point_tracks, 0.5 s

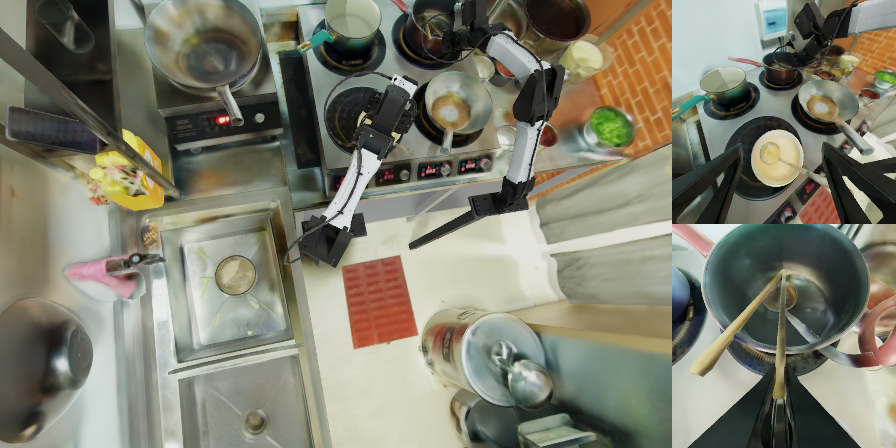R 395 -649 1148, -17 -43 89, 98 -13 13, 9. L 163 -332 881, 33 -64 69, 89 45 -2, 83. Camera 1382, 10 -23 -97
0: (464.0, 39.6, 1.042)
1: (442.6, 42.5, 1.146)
2: (450.3, 42.1, 1.150)
10: (385.4, 121.3, 0.799)
11: (412.3, 111.2, 0.881)
12: (378.5, 94.6, 0.882)

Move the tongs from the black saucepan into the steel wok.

0: (480.6, 37.2, 0.962)
1: (457.6, 36.4, 1.061)
2: (463.3, 36.1, 1.064)
10: (385.4, 121.3, 0.799)
11: (412.4, 111.3, 0.881)
12: (378.3, 94.6, 0.883)
